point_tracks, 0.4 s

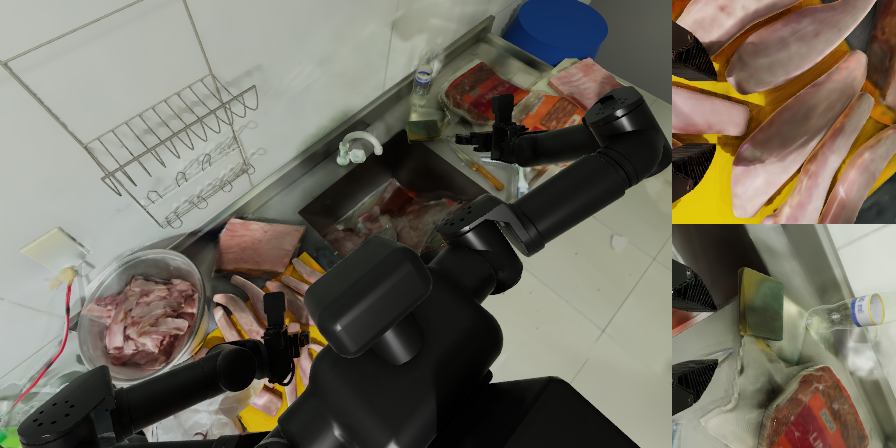R 423 -283 1145, -19 -31 93, 98 -13 16, 42. L -122 309 954, 2 17 99, 99 -13 0, 56. Camera 1033, 0 -46 -89
0: (487.1, 140.7, 1.033)
1: (456.5, 138.4, 1.140)
2: (474.0, 136.5, 1.150)
10: (283.9, 345.2, 0.836)
11: (305.0, 335.6, 0.955)
12: (277.2, 339.3, 0.954)

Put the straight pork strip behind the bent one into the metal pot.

0: (487.0, 140.8, 1.033)
1: (456.5, 138.5, 1.140)
2: (474.0, 136.6, 1.150)
10: (285.2, 344.7, 0.850)
11: (298.4, 336.5, 0.969)
12: (285.5, 338.2, 0.968)
